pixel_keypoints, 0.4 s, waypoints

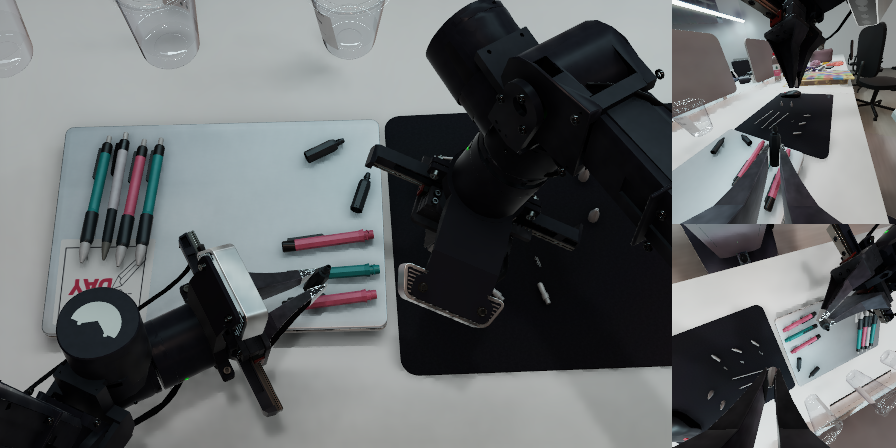R 84 12 770, -28 43 86, -92 -39 -10, 9. L -24 53 809, 88 -39 28, 47 84 -29, 12. Camera 849, -2 -44 -90

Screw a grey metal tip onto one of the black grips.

R591408490535519487516529478 L343675496477596497466567492
